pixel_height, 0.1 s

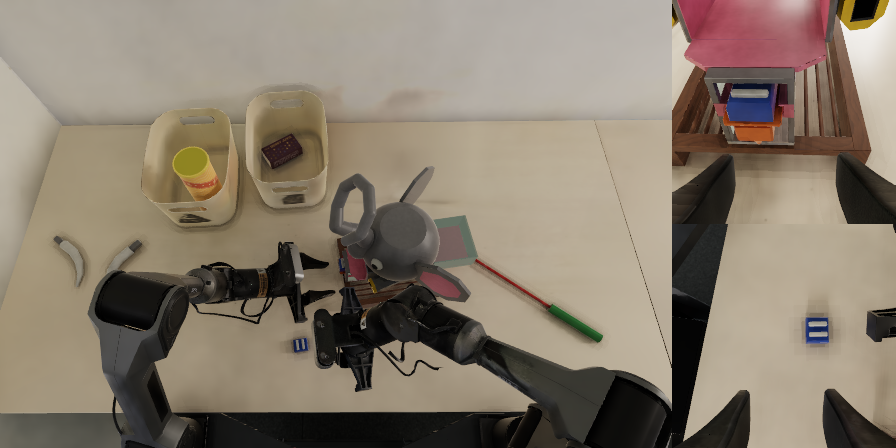R -12 771 124, -47 88 -7, -15 0 99, 37. L -34 853 272, 85 48 21, 22 4 -97, 54. Camera 915, -1 91 42, 100 1 0

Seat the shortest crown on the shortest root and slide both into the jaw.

R335347144500500500501 L315289053508491522501
